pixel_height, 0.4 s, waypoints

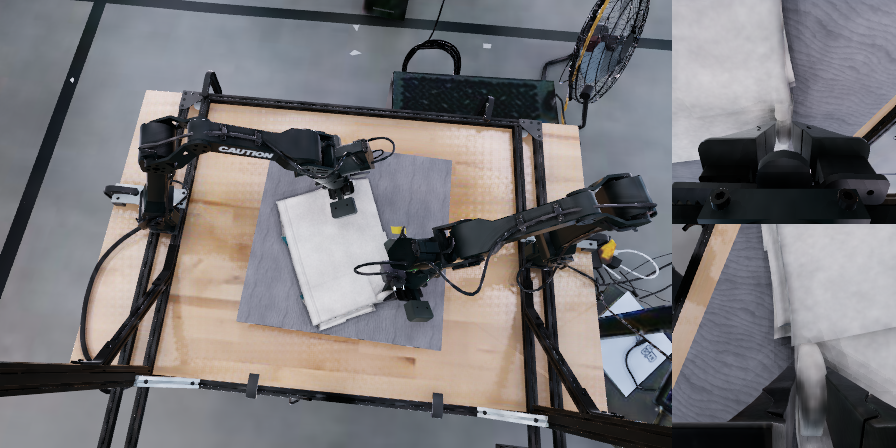R 123 914 148, -50 80 -32, -21 25 95, 12. L 35 913 409, 34 92 21, -22 -14 97, 12. Camera 1022, 1 95 32, 100 -1 0

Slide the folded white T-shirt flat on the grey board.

R383295108499510500488 L352181110501510500488
